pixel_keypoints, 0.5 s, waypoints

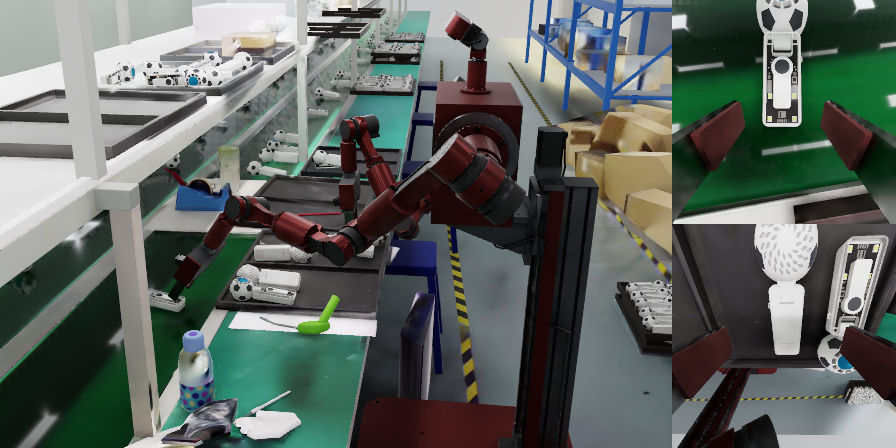R 47 -1 2194, 5 94 34, 14 -34 93, 92. L -402 168 1893, -55 72 42, 27 -33 91, 67. Camera 861, 0 -94 -34

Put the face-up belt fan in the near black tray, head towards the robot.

R514442500513508502518491498 L367562506354598508336621504
